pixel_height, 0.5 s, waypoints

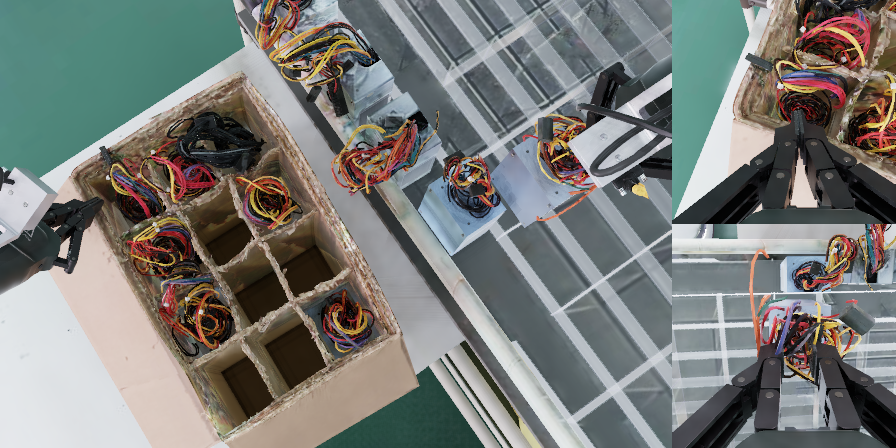R 256 816 240, -23 97 -4, -55 -9 83, 19. L -301 1012 233, 42 74 53, 78 0 -62, 0. Camera 1305, 0 98 20, 100 0 0

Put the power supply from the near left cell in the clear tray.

R572138480504497503481 L093208291499500500501
